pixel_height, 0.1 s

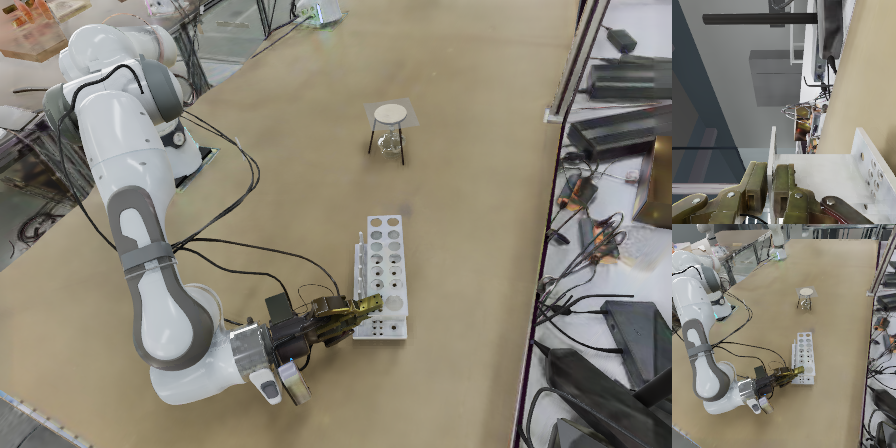R -9 602 333, 95 0 33, 0 100 1, 4. Camera 724, -9 75 65, 99 12 0

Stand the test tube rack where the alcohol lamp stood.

R373306125500500499496
